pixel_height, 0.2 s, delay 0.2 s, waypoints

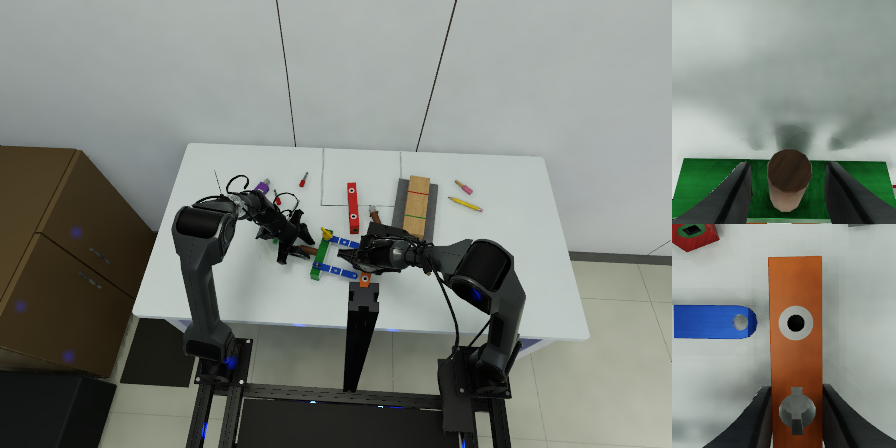R 81 969 427, 5 96 28, 96 3 -27, 26. L -90 987 481, 58 80 -16, 25 1 97, 41. Camera 1016, -1 87 49, 100 1 0

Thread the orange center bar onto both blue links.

R369264046500501501474 L308250027501502500501
